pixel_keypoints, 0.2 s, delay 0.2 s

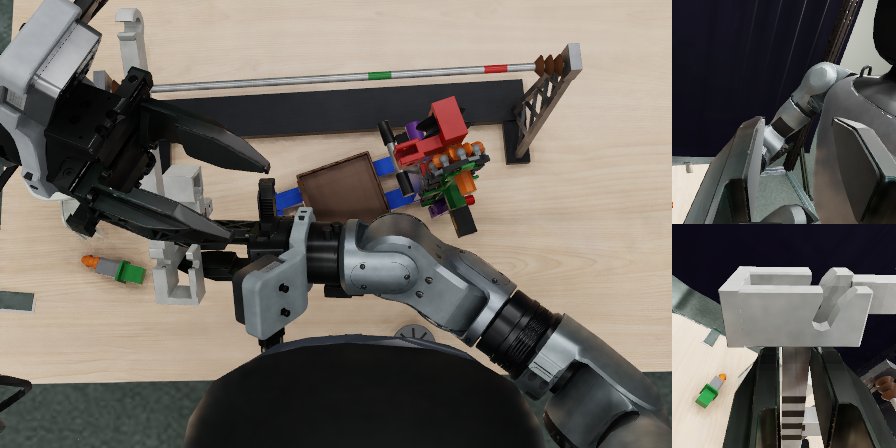R -124 20 606, -99 -3 12, -3 -91 -42, 14. L -54 -14 388, 92 34 -21, -40 81 -43, 38. Camera 821, 0 -18 -98

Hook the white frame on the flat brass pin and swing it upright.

R489541488341551476338518485 L158436554306524501358400537
